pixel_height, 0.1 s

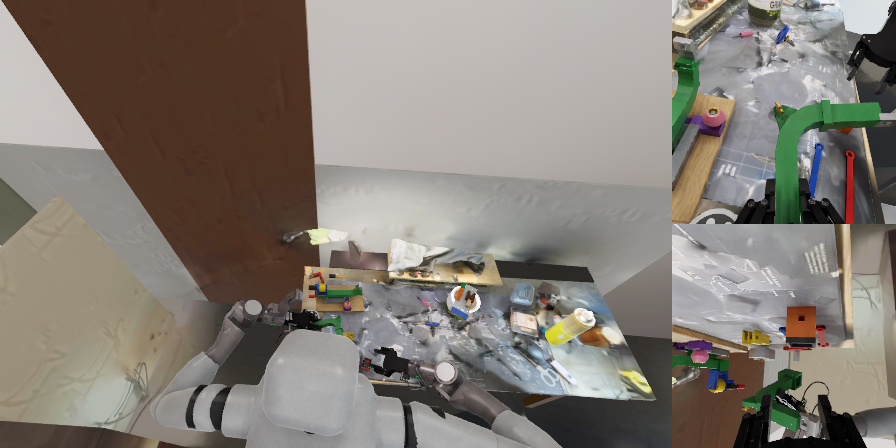R 161 1089 321, -76 54 37, -41 5 -91, 44. L -42 1088 442, 89 45 2, 11 -18 -98, 20. Camera 1193, 2 76 65, 100 -2 0

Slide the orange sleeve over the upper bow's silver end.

R376360094498500498501 L318324105500500500487
